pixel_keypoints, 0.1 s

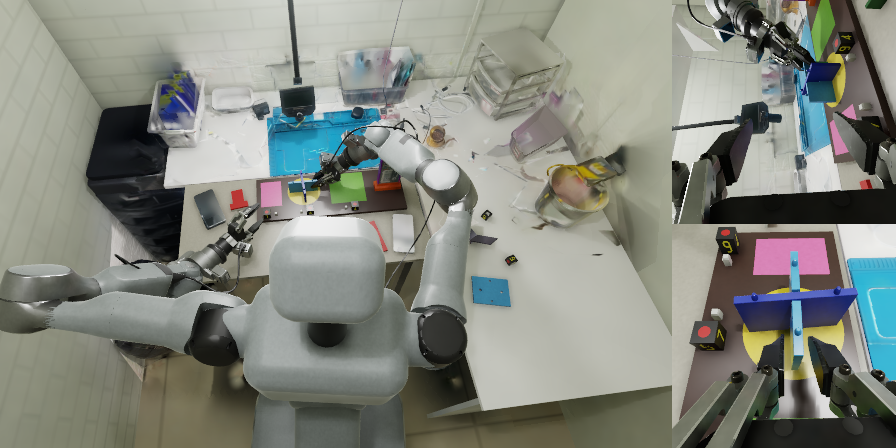R -79 -140 1335, -71 42 57, -12 -86 49, 24. L -235 -35 1179, 57 -65 51, 0 61 79, 69. Camera 1140, 1 -50 -87

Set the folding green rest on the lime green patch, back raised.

R502414500478450498477431502 L397522500426497503422467497
